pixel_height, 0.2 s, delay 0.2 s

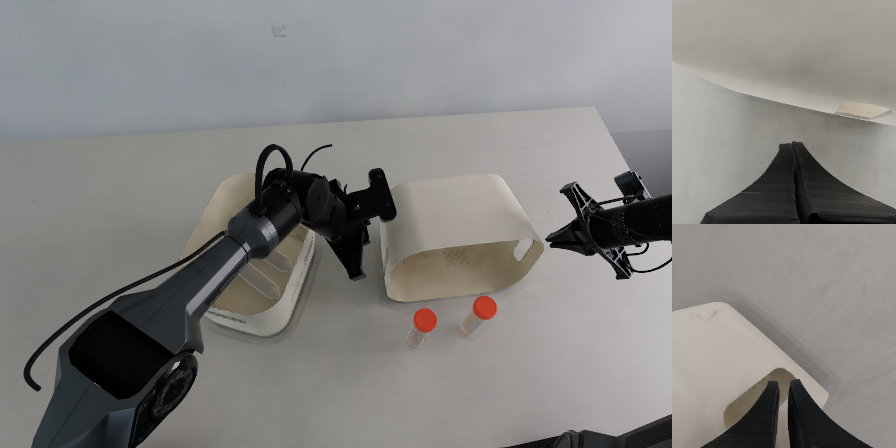R 366 611 346, -38 88 30, 56 48 -68, 8. L 43 621 350, 41 89 21, 22 12 -97, 1. Camera 733, 0 85 52, 100 0 0

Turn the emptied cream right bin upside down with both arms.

R547223114483526521499 L371238106502512496499
